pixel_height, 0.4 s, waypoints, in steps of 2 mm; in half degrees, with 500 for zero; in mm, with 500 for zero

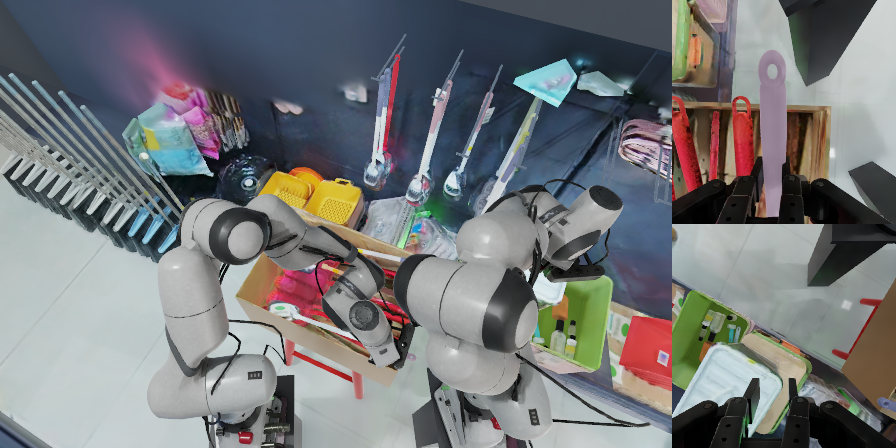R 540 1053 459, 1 100 -4, -100 1 -5, 30. L 116 1249 308, 21 98 3, -38 11 -92, 20. Camera 1988, -2 86 51, 100 2 0

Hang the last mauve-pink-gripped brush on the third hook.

R540273468500500500500 L381327402541468469481
